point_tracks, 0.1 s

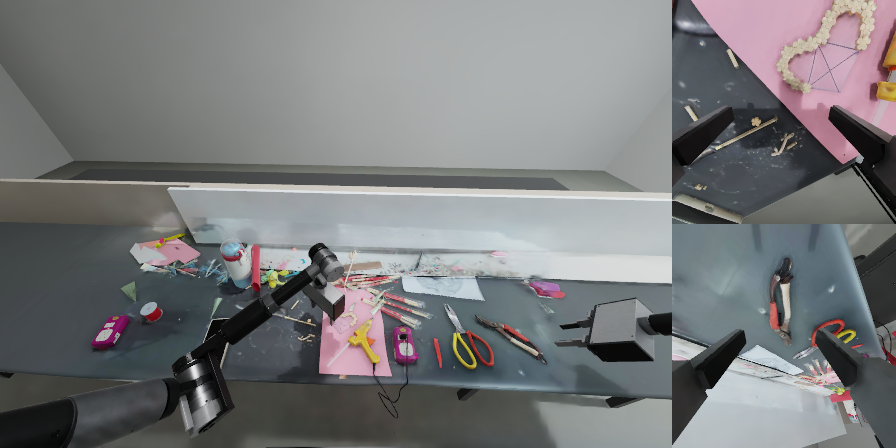R 630 306 632, -29 51 81, -73 43 -53, 60. L -44 297 762, 0 77 64, 72 44 -53, 82. Base. Camera 770, 0 -77 -63
0: (620.1, 328.9, 0.535)
1: (566.5, 325.0, 0.653)
2: (560.7, 345.1, 0.611)
10: (321.3, 292.3, 0.686)
11: (333.6, 323.5, 0.735)
12: (312.5, 303.5, 0.789)
base: (0.000, 0.000, 0.000)

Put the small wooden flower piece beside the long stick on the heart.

10: (315.0, 292.9, 0.688)
11: (330.3, 321.5, 0.743)
12: (304.7, 307.3, 0.783)
base: (0.000, 0.000, 0.001)
